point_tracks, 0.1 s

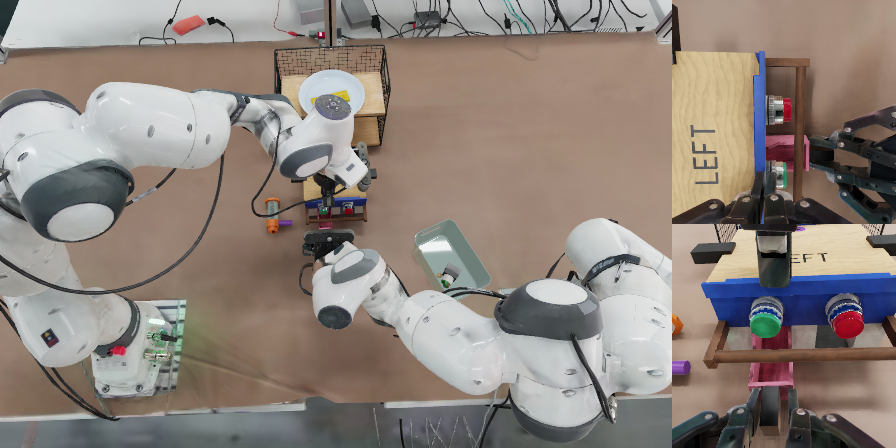R -24 31 1113, -3 -46 89, 100 -2 2, 24. L -26 -64 1056, -5 44 90, 8 90 -43, 0. Camera 1055, -1 -40 -91
0: (327.8, 258.0, 1.006)
1: (319.5, 235.3, 1.112)
2: (335.3, 234.9, 1.113)
10: (327.5, 174.7, 0.949)
11: (326.6, 203.0, 1.052)
12: (326.0, 196.2, 1.061)

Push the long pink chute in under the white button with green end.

0: (326.3, 255.3, 1.010)
1: (317.8, 232.5, 1.116)
2: (333.4, 231.7, 1.116)
10: (327.5, 176.5, 0.956)
11: (326.3, 204.3, 1.059)
12: (325.7, 197.7, 1.068)
